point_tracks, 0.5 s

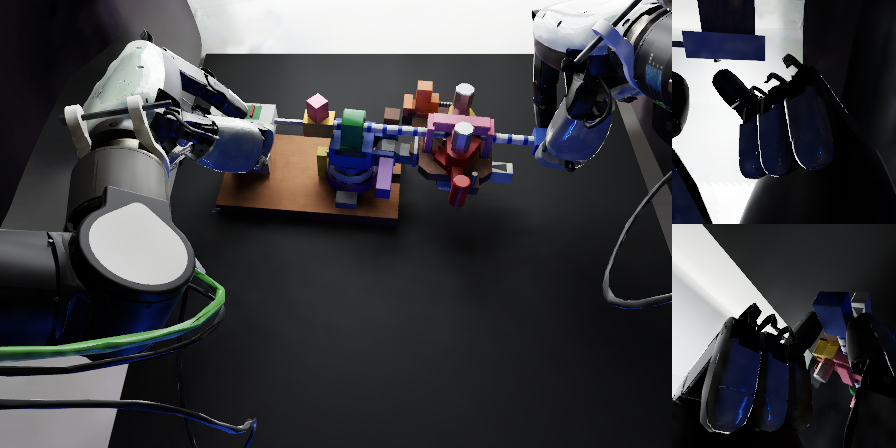R 188 -76 495, -48 42 77, -9 85 -52, 20, tips 40 94 67, 43 48 72, 23 74 4, 38 72 -10, 49 71 -26. L -75 -88 487, 77 -39 50, -61 -66 43, 19, tips 34 -95 73, 34 -49 74, 17 -76 7, 31 -76 -4, 42 -80 -24. Camera 463, -3 -56 -83
0: (676.3, 48.5, 0.403)
1: (545.8, 121.5, 0.506)
2: (550.5, 156.2, 0.485)
3: (0.040, 0.094, 0.067)
4: (0.043, 0.048, 0.072)
5: (0.023, 0.074, 0.004)
6: (0.038, 0.072, -0.010)
7: (0.049, 0.071, -0.026)
10: (115.5, 169.3, 0.426)
11: (237.4, 110.0, 0.495)
12: (261.7, 135.8, 0.478)
13: (0.034, -0.095, 0.073)
14: (0.034, -0.049, 0.074)
15: (0.017, -0.076, 0.007)
16: (0.031, -0.076, -0.004)
17: (0.042, -0.080, -0.024)

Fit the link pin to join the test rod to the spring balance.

0: (677.4, 50.3, 0.401)
1: (547.9, 131.2, 0.500)
2: (550.1, 148.6, 0.489)
3: (0.040, 0.095, 0.067)
5: (0.023, 0.074, 0.005)
10: (115.5, 169.3, 0.426)
11: (235.4, 108.0, 0.496)
12: (263.9, 138.2, 0.477)
